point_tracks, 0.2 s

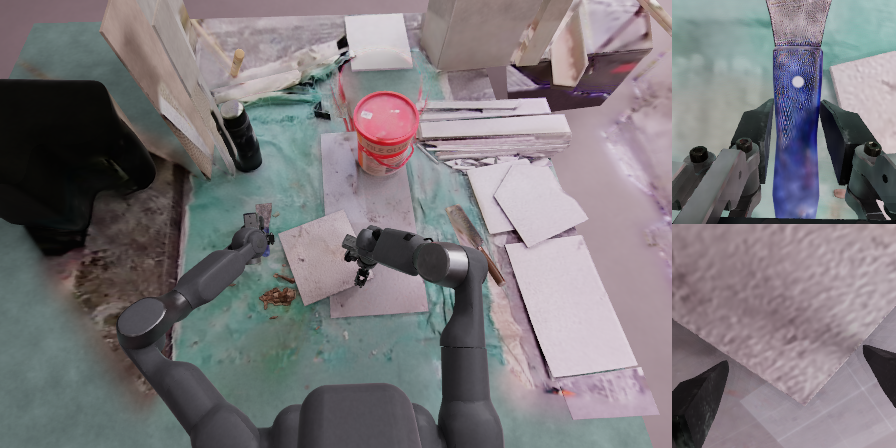R 105 181 1421, 0 43 90, 42 -82 39, 88. L -256 50 1414, -4 -3 100, 99 -11 3, 30. Camera 1383, -2 -43 -90
0: (367.6, 262.8, 1.313)
1: (359.1, 287.2, 1.401)
2: (370.9, 261.2, 1.442)
10: (259.6, 240.3, 1.294)
11: (271.8, 237.2, 1.415)
12: (257.8, 238.8, 1.413)

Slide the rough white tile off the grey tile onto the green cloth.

0: (366.6, 262.1, 1.317)
1: (358.2, 286.3, 1.405)
2: (369.4, 260.0, 1.447)
10: (259.6, 240.3, 1.294)
11: (267.6, 237.8, 1.414)
12: (262.0, 238.4, 1.414)
